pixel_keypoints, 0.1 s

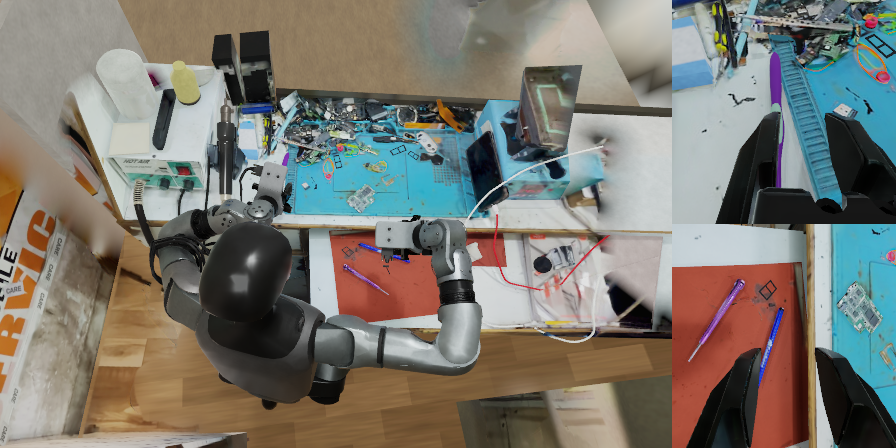R 112 32 920, -49 7 87, 6 -99 11, 33. L -123 -94 1012, 21 -52 83, 95 30 -5, 29. Camera 1021, 0 -33 -94

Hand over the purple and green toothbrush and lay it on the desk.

R591519500552543500553502501 L428478497459445496436434497
